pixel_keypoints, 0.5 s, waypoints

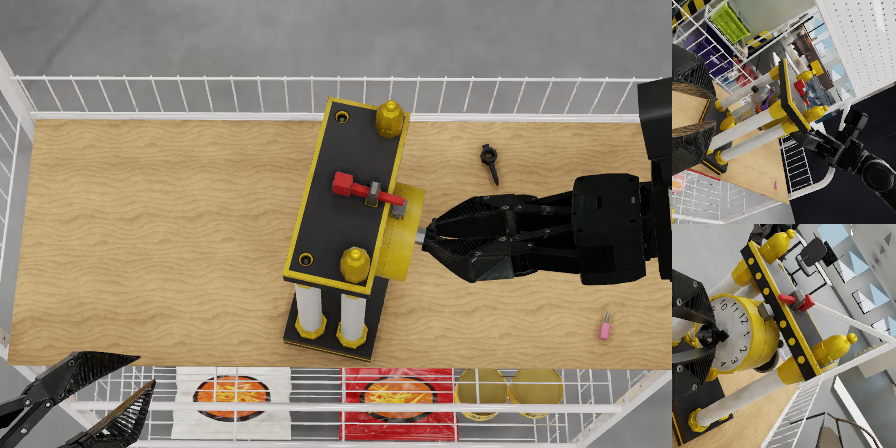R 91 13 917, -95 8 30, 19 -62 76, 20. L -162 122 850, 76 -51 40, 50 86 14, 21. Camera 1025, 0 -35 -94

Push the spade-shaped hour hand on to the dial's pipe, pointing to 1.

R746506499603530507606508490 L166858500313764501283694500
